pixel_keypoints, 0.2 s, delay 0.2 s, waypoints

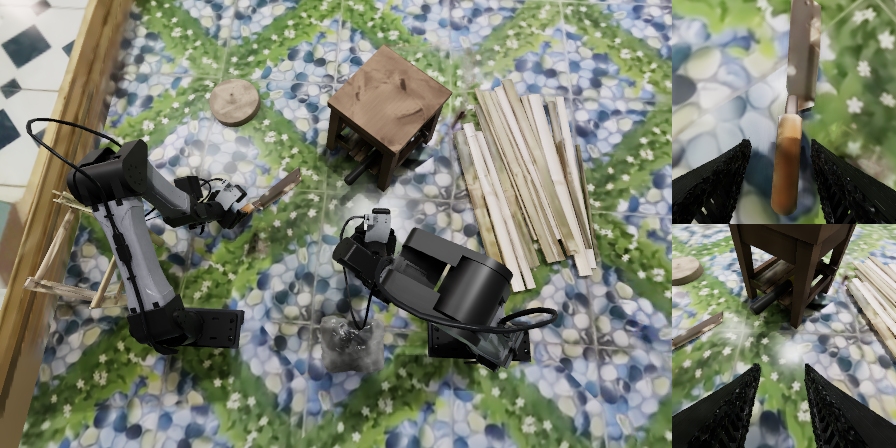R 97 5 806, 7 -59 80, 100 6 -5, 49. L -318 -53 999, 38 -14 91, 71 68 -19, 64. Camera 1005, -2 -22 -97

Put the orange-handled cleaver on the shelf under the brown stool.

R538549500523502501552504500 L371489502410486487397461484
